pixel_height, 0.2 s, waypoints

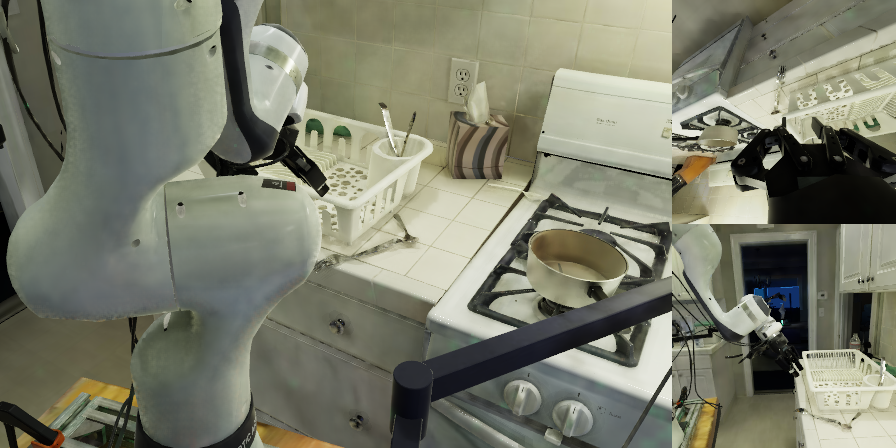R -39 466 903, 45 81 37, -56 -6 83, 46. Camera 628, 0 52 85, 100 0 0

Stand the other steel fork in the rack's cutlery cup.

R319204130498504503499
